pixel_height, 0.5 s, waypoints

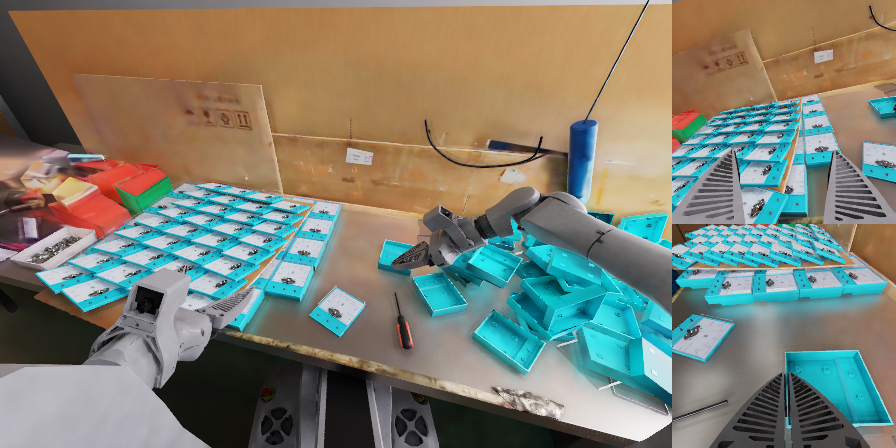R 174 543 554, -67 71 23, 33 0 95, 3. L -219 383 344, 4 38 93, 95 27 -15, 119. Base. Camera 578, 0 59 81, 100 0 0

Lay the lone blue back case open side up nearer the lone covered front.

R393255075500502499497 B500500500
